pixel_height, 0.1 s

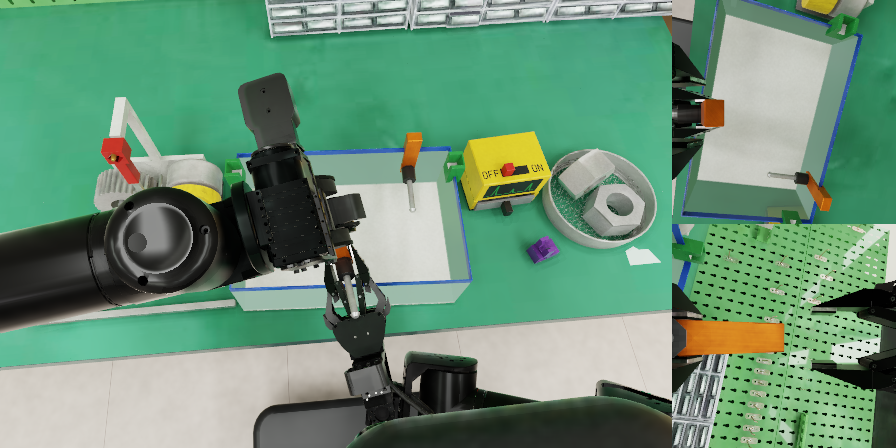R 8 661 253, -28 -31 91, 95 -20 22, 26. L -16 546 248, 11 93 35, 95 -19 22, 41. Camera 862, 0 91 42, 100 0 0

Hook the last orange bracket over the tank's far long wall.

R341256201500500500474 L325226308500500500501
